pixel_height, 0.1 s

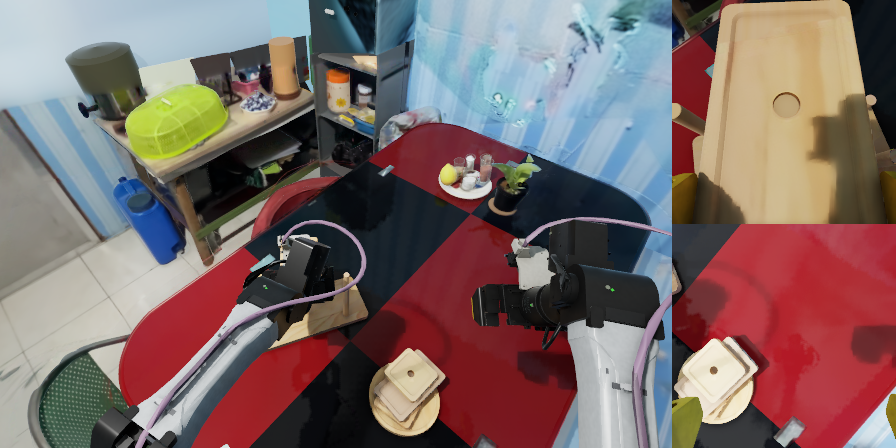R 287 552 315, -1 89 46, 100 2 -3, 94. L -97 626 438, -8 69 71, 100 2 9, 87. Camera 852, -2 72 69, 100 3 0

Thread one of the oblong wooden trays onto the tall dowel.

R513310299 L300282215501501499458
